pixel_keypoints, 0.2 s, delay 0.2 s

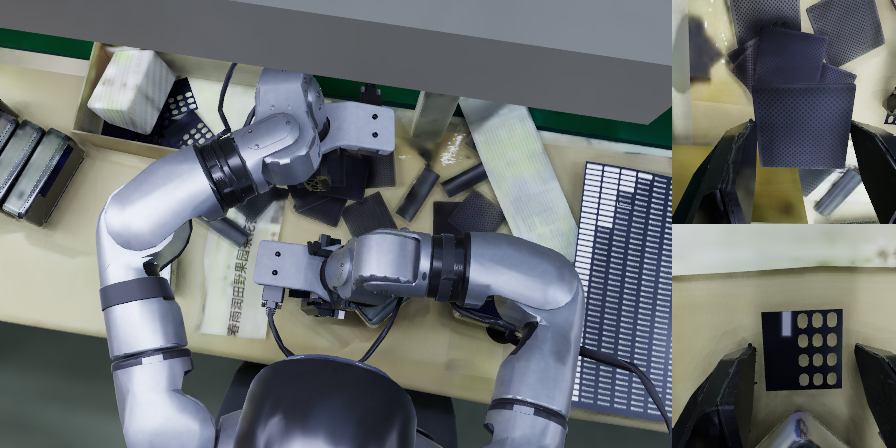R -30 66 926, -34 12 93, 14 -97 18, 54. L -16 -69 882, 17 27 95, -1 96 -27, 52. Camera 935, 0 -18 -98

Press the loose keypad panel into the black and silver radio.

R511575502472628502480542502 L442344472469445477470367474
